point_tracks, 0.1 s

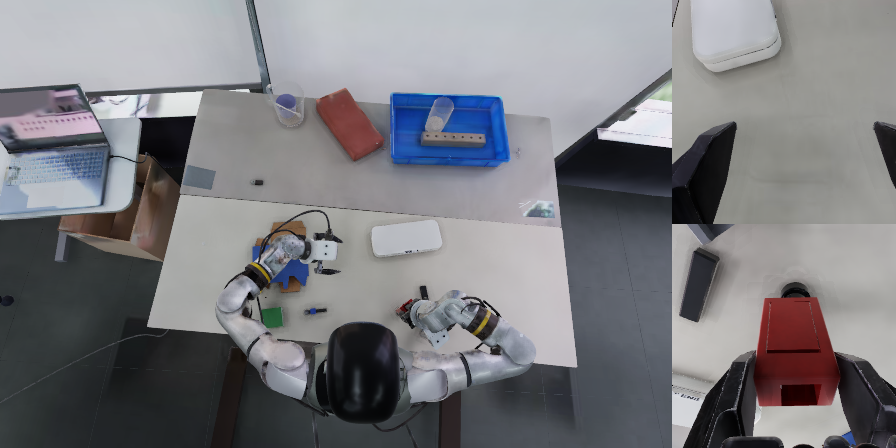R 189 220 982, -17 11 98, -80 56 -20, 40. L 7 91 1035, 76 19 62, -9 98 -20, 75. Camera 1084, 1 -32 -95
0: (427.0, 314.2, 0.865)
1: (417.0, 301.4, 0.988)
2: (399.5, 315.2, 0.976)
10: (302.9, 250.7, 0.961)
11: (337.1, 274.5, 1.026)
12: (340.0, 240.1, 1.045)

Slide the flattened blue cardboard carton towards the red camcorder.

0: (427.0, 314.3, 0.864)
1: (411.1, 306.2, 0.983)
2: (405.2, 310.8, 0.979)
10: (297.3, 248.6, 0.956)
11: (326.4, 276.4, 1.027)
12: (335.6, 242.6, 1.040)
